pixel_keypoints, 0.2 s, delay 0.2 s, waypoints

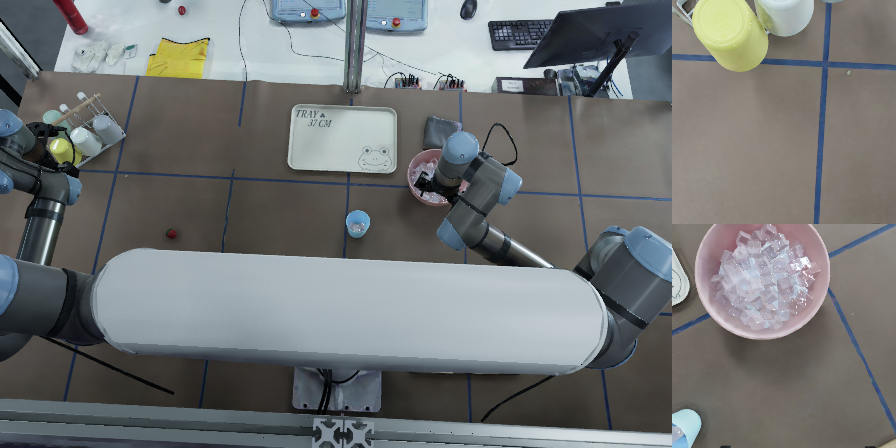R 285 -64 1482, -1 36 93, 88 45 -17, 88. L -810 -121 1542, -2 39 92, 100 0 2, 88. Camera 1633, 1 -36 -93

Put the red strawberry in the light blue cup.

R610439498582453498619480498 L207409502246440501209439502
